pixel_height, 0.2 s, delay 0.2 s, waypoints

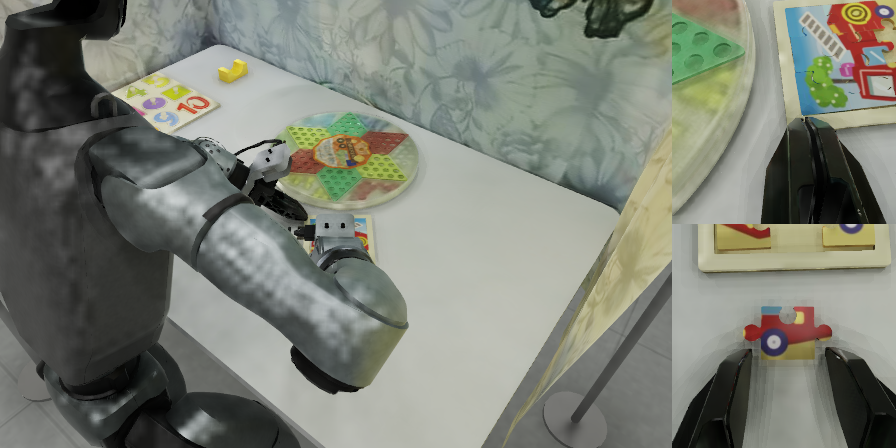R 1 566 452, 2 83 55, 100 0 -3, 38. L -55 565 604, 82 57 -9, -11 1 -99, 0. Camera 579, 0 70 72, 100 0 0

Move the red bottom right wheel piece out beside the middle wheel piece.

R337272032500500500522 L298218007498500504500
